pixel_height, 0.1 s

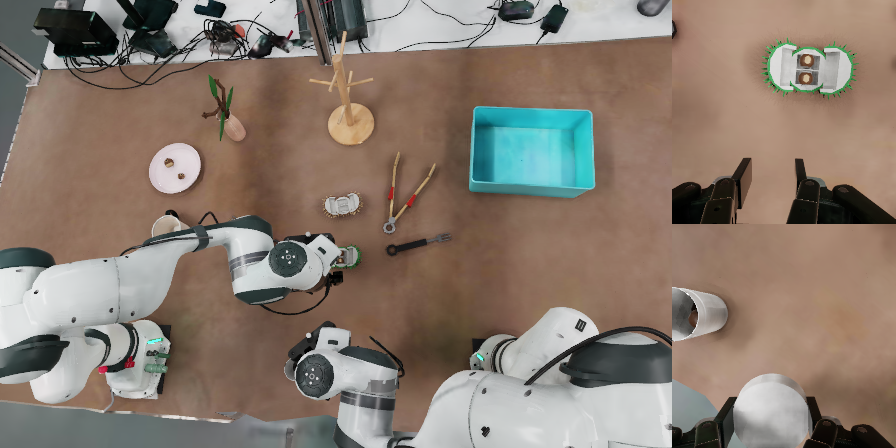R -134 1086 -56, 0 100 -1, 79 0 61, 60. L -192 1099 158, 2 100 2, 100 -2 5, 39. Camera 1247, -13 95 28, 99 14 0

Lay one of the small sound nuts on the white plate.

R323370159498500499460 L331268138498504504499
